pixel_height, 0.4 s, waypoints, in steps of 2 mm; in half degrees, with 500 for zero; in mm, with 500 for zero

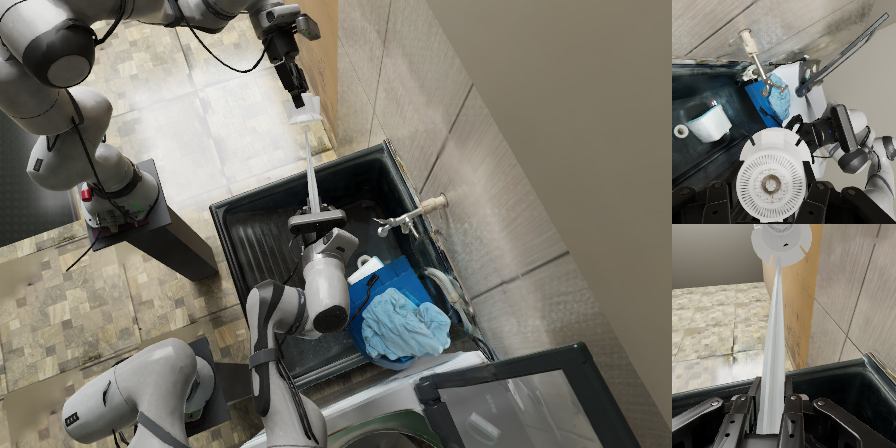R -51 1039 389, -12 48 87, 99 0 14, 24. L -76 925 595, 36 38 -85, -22 -85 -48, 56. Camera 2134, 0 95 31, 100 0 0

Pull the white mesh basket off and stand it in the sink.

R315203548500500500476 L301102605500503505460
